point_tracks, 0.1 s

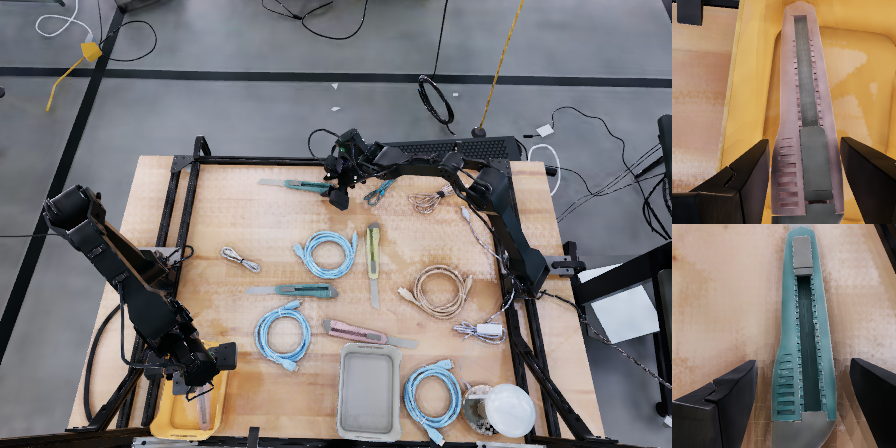R -29 -107 1161, -68 23 70, 14 -89 43, 49. L -294 335 888, 3 73 68, -99 11 -7, 35. Camera 1033, 0 -41 -91
0: (355.8, 173.1, 1.078)
1: (324.1, 197.0, 1.147)
2: (327.7, 176.4, 1.176)
10: (186.0, 348.4, 0.806)
11: (188.8, 378.8, 0.886)
12: (214.4, 375.4, 0.890)

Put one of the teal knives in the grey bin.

0: (355.4, 173.7, 1.080)
1: (323.7, 197.6, 1.149)
2: (327.4, 176.9, 1.179)
10: (187.0, 349.1, 0.812)
11: (197.9, 377.0, 0.895)
12: (207.1, 375.7, 0.896)
